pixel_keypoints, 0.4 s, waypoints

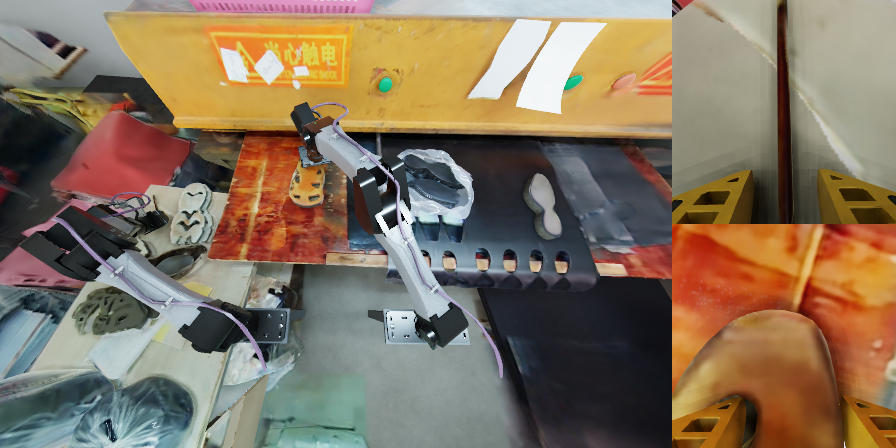R -79 -236 699, -13 -7 99, 96 -24 11, 47. L -725 -22 764, -33 -26 91, 86 -48 17, 30. Camera 704, 0 -40 -92

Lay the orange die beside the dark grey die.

R481390502476406506483405498 L304503498326487495317493498
